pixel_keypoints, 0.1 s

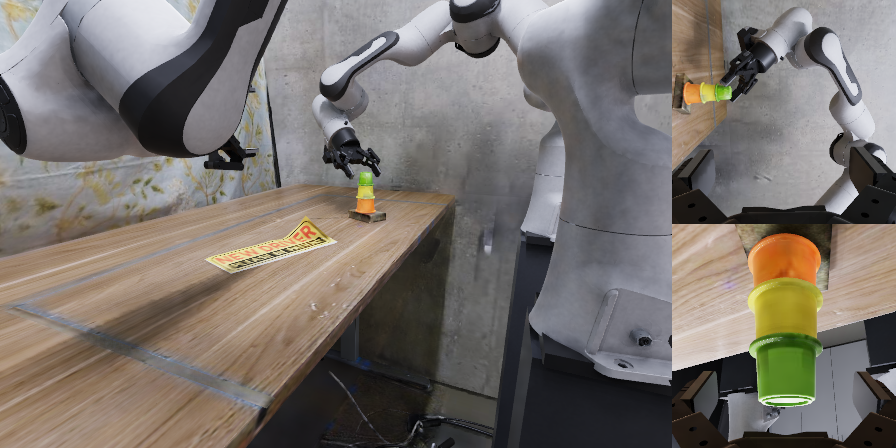R 82 -139 1039, 40 77 -49, 86 -13 49, 85. L -137 -164 585, 41 -23 89, -1 -97 -25, 85. Camera 254, 0 -97 -25

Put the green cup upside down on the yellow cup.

R510379504510423502544419505 L359344500413293499417398501
